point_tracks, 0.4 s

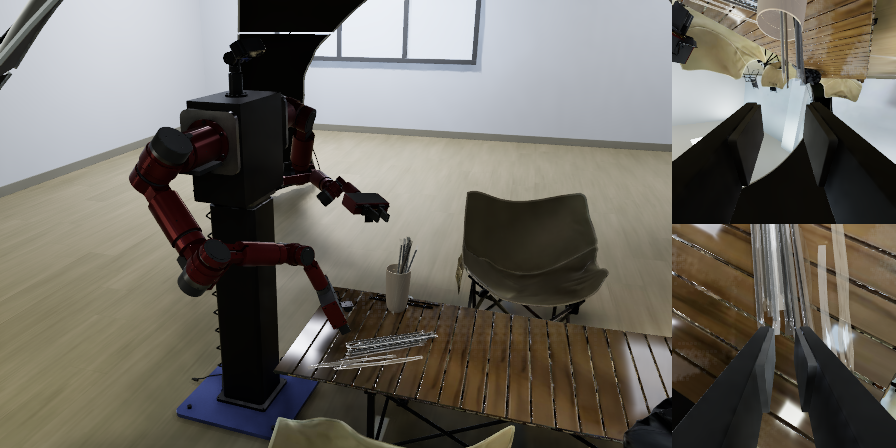R 23 305 1758, 39 79 47, 20 43 -88, 14. L 158 -23 2075, 49 49 -72, 84 -3 55, 31. Camera 976, 0 -94 -34
0: (327.6, 297.3, 1.702)
1: (342.5, 323.7, 1.773)
2: (344.9, 330.4, 1.743)
10: (363.4, 201.6, 2.162)
11: (387.1, 217.2, 2.089)
12: (375.5, 217.5, 2.061)

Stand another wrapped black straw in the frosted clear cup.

0: (325.4, 307.8, 1.707)
1: (340.3, 334.9, 1.775)
2: (344.0, 340.8, 1.744)
10: (363.4, 201.5, 2.162)
11: (387.0, 217.1, 2.088)
12: (375.7, 217.4, 2.062)
